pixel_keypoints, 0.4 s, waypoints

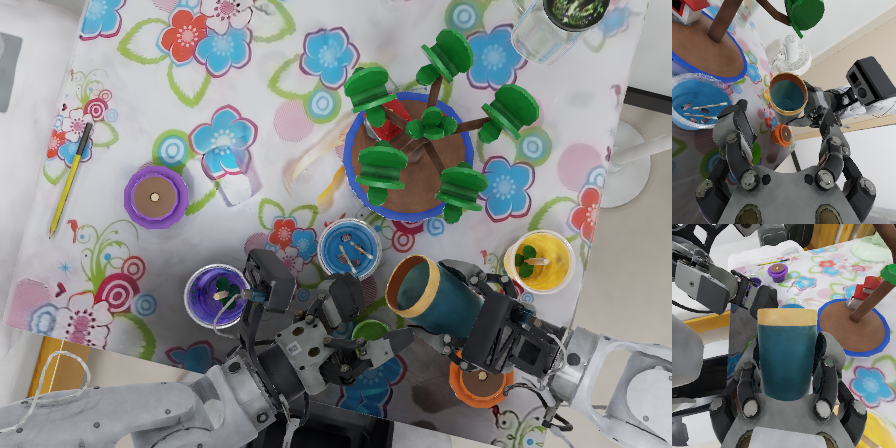R 102 80 711, -85 -38 37, 45 -89 12, 72. L 50 91 683, 84 -49 23, 44 38 -81, 90. Camera 849, 2 -6 -100

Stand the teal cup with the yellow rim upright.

R695680500576657501607559499 L453726502579680504523595504
